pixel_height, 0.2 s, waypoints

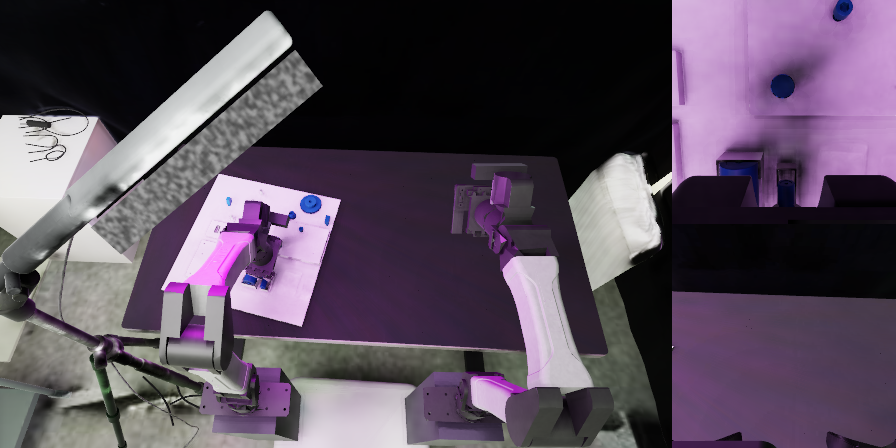R 282 760 440, 0 66 75, 100 0 -1, 73. L -196 955 390, 6 97 23, 97 0 -25, 11. Camera 998, -2 87 50, 100 2 0

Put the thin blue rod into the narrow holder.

R473220239500500500500 L265278042501500499489
